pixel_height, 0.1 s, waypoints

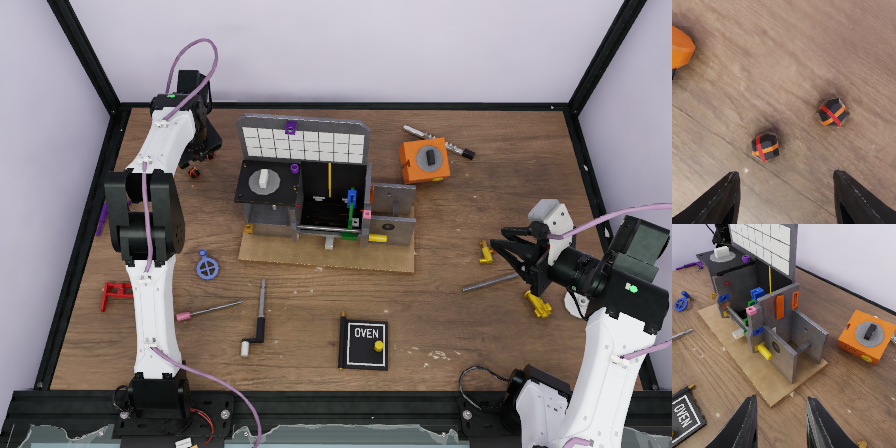R 269 706 395, -66 37 66, 70 -3 71, 23. L -307 902 718, -20 92 34, 80 -4 60, 48. Camera 979, 1 86 51, 100 -1 0

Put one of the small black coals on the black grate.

R502242268497500502499 L194163063492501501501
